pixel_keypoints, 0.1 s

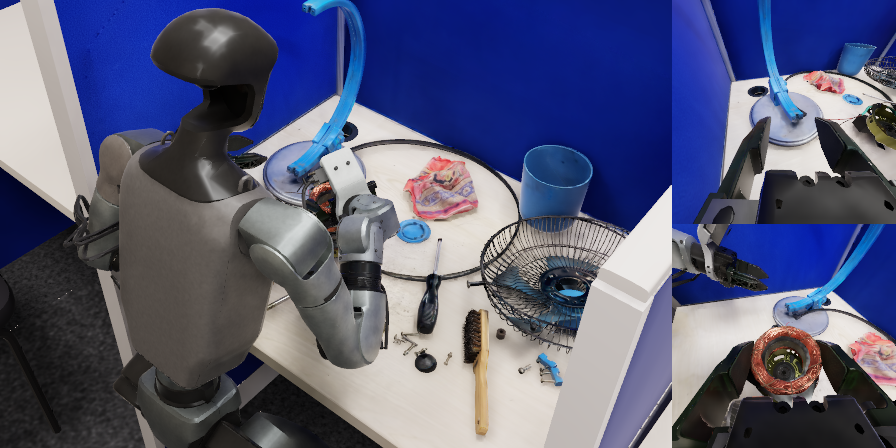R -10 -44 1322, -40 -23 89, 88 -37 30, 69. L -142 -127 1451, 84 -13 52, 49 58 -65, 50. Camera 992, 0 -74 -67

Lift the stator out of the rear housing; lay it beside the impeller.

R527479498481460502507443493 L355401500429408499410375501
